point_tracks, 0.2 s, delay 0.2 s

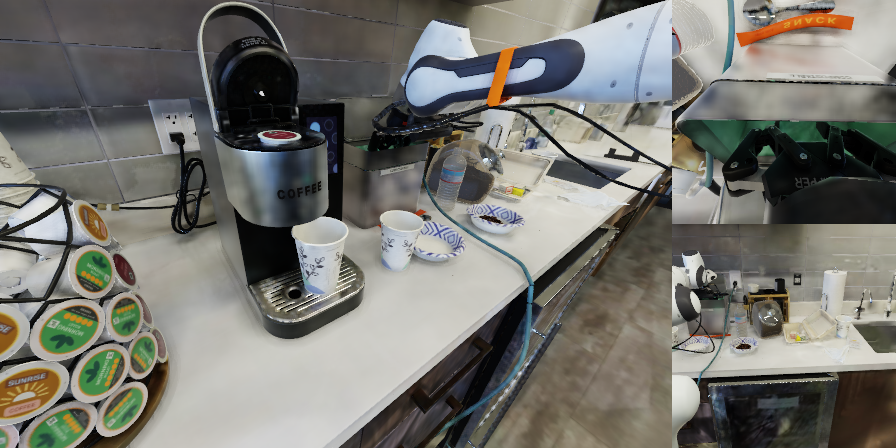R 132 -182 772, -27 61 75, -83 25 -50, 68. Camera 379, 3 -87 -50
0: (400.4, 124.3, 0.682)
1: (392.8, 159.1, 0.793)
2: (370.2, 163.2, 0.750)

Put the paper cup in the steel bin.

0: (421.4, 95.0, 0.610)
1: (406.8, 134.2, 0.727)
2: (383.0, 137.3, 0.684)
